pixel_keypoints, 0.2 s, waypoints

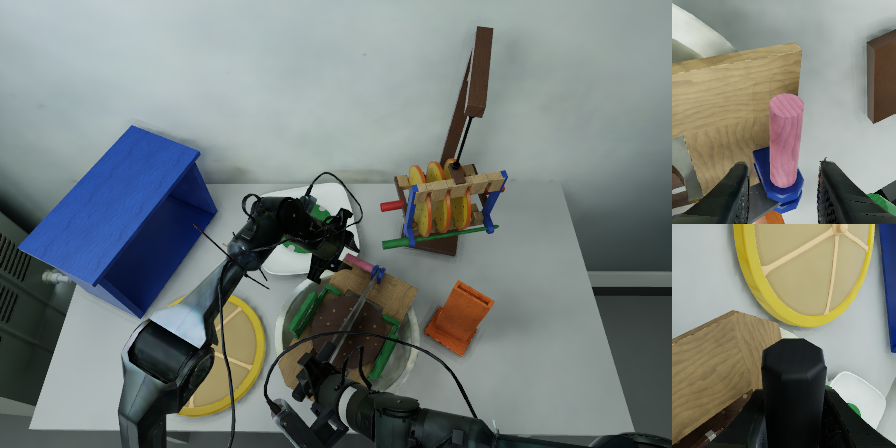R -44 250 722, -54 2 84, -52 -79 -32, 20. L 25 64 873, 52 37 77, 45 -89 12, 27. Camera 944, -2 -51 -86

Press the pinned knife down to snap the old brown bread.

R514770503476739499469727508 L482520512520538510511565511
